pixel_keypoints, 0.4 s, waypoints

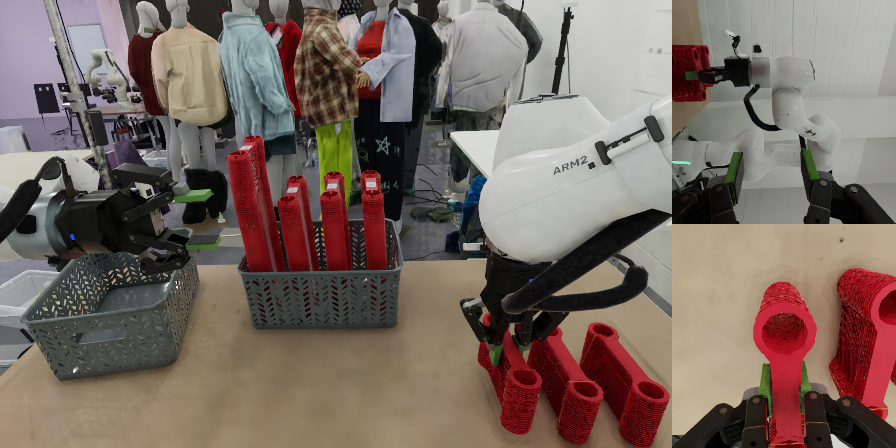R 238 182 566, 4 91 41, 100 -2 -6, 18. L -154 -5 484, 100 -3 -7, -6 -90 -43, 50. Camera 507, -5 -90 -42

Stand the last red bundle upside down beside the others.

R678601516660706517675706518 L277498501368456503378530499
